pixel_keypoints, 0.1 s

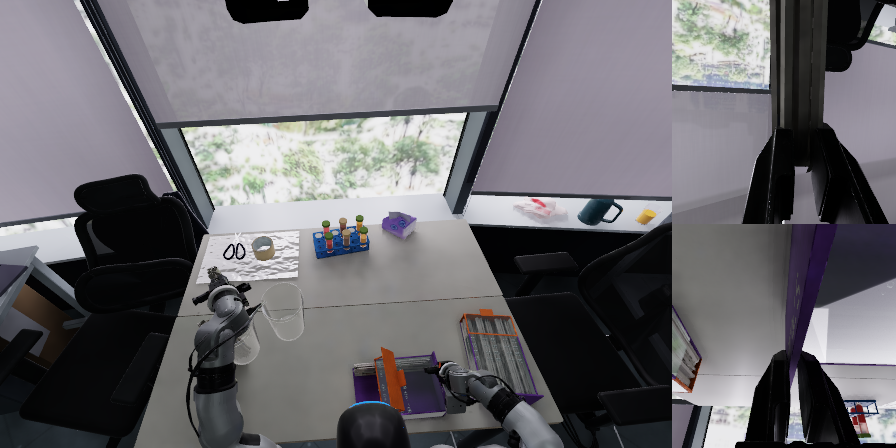R 294 418 889, -1 28 96, -100 6 -3, 5. L -275 129 718, -48 -28 83, -84 43 -33, 7. Camera 1020, -3 -69 -72

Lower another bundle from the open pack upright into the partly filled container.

R618727500606716500600717500 L390621511375583507384577504
